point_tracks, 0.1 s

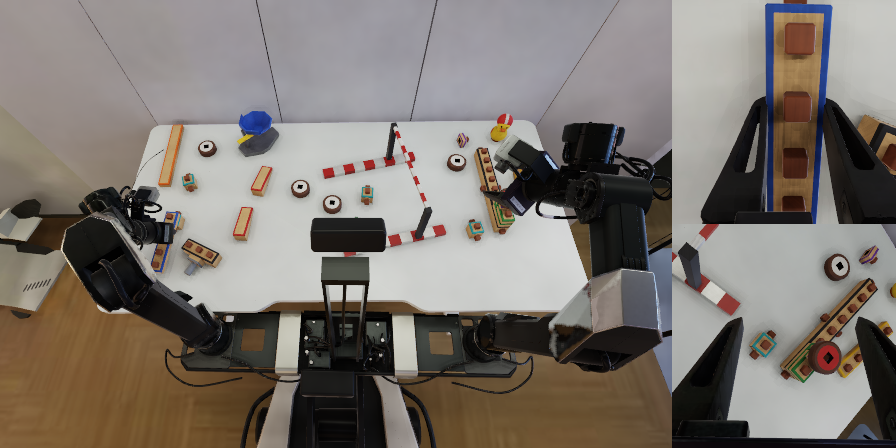R 314 -86 697, -29 -22 93, 63 -77 2, 68. L -429 18 921, 6 -1 100, 100 8 -6, 31. Camera 859, -2 -47 -88
0: (554.0, 187.1, 0.585)
1: (486.1, 196.9, 0.696)
2: (515.1, 161.3, 0.698)
10: (137.1, 232.9, 0.801)
11: (175.5, 232.0, 0.920)
12: (155.9, 230.3, 0.922)

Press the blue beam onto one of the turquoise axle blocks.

0: (553.9, 187.2, 0.585)
1: (486.1, 196.9, 0.696)
2: (515.1, 161.3, 0.697)
10: (136.3, 231.0, 0.801)
11: (169.1, 229.0, 0.920)
12: (161.4, 228.3, 0.921)
